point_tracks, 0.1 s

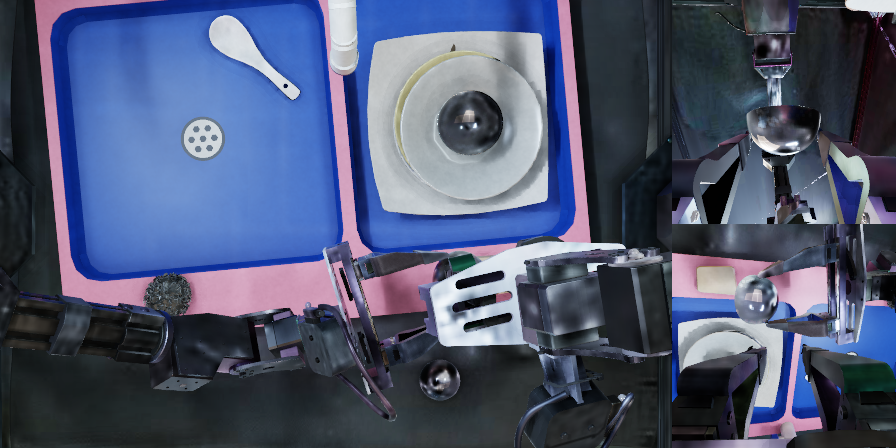R 115 45 570, -21 3 98, -96 18 -21, 26. L 111 64 679, 96 -28 -6, -28 -96 -3, 53. Camera 859, 1 1 -100
0: (545.7, 286.5, 0.453)
1: (497.5, 272.5, 0.575)
2: (447.3, 283.2, 0.565)
10: (332.3, 319.9, 0.685)
11: (436.6, 252.8, 0.677)
12: (456.6, 322.0, 0.680)

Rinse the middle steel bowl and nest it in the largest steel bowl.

0: (545.6, 286.3, 0.452)
1: (498.2, 272.3, 0.575)
2: (446.6, 283.3, 0.565)
10: (311.2, 291.4, 0.679)
11: (415.0, 223.9, 0.655)
12: (436.3, 289.4, 0.657)
